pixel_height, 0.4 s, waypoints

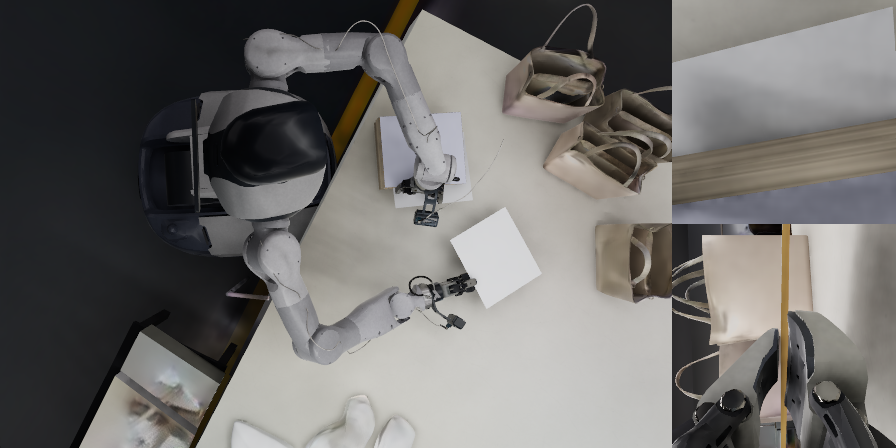R 483 1916 -170, 96 11 25, -11 99 -4, 2. L 308 1892 90, -3 97 -26, -99 0 10, 126. Camera 2016, 3 100 0, 100 -3 0

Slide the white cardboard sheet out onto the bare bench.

R482276086496521507498 L418195124
